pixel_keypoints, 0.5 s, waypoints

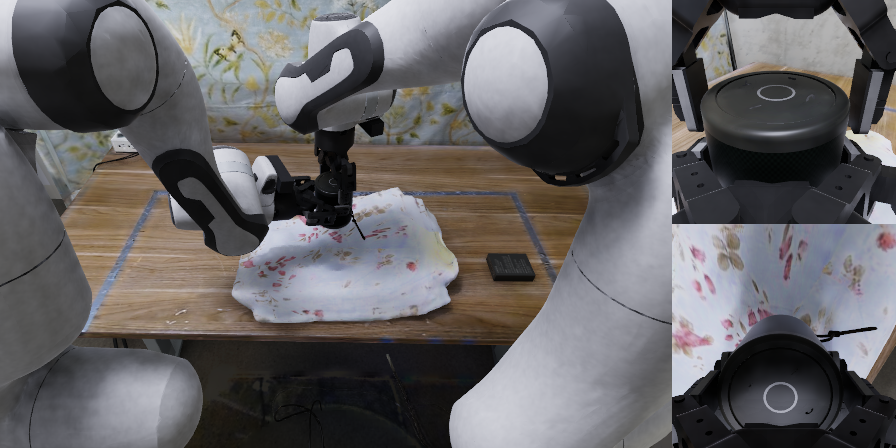R -4 -74 862, -1 74 68, 42 62 -67, 85. L 1 -55 885, 87 -9 49, 43 62 -66, 76. Camera 766, 1 -73 -68

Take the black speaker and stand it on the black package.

R498370501492433486505459517 L448466500506472516495450486
